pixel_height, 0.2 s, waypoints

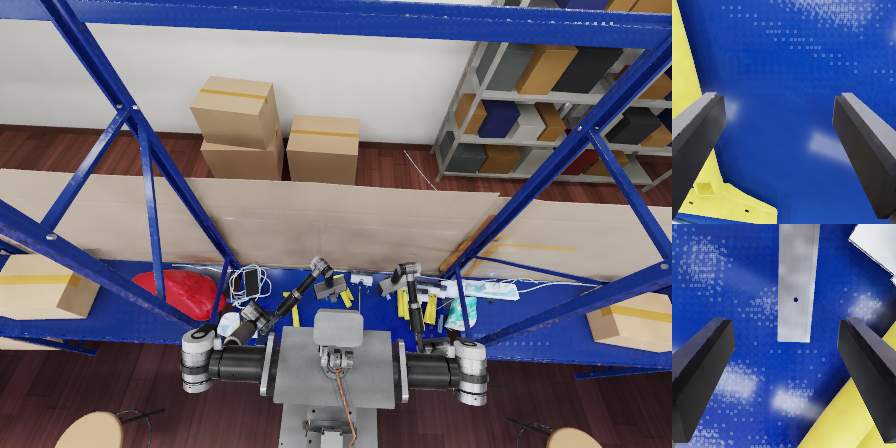R 302 1417 475, 0 100 -1, 92 1 38, 42. L 12 1391 444, 6 100 -3, -95 5 -31, 43. Camera 1464, 2 85 53, 100 -2 0

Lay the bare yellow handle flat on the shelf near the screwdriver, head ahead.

R388293048500500500501 L341294081501493504499
